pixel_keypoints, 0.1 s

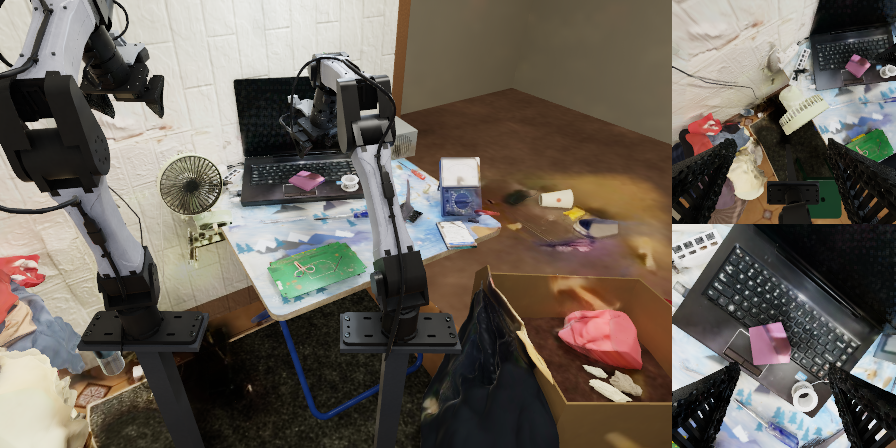R -56 -202 1135, -22 58 78, 73 -44 53, 94. L -384 -216 827, 0 44 90, 100 1 -1, 94. Camera 625, 0 -81 -59

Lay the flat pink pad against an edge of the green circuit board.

R483345516458410505489389512
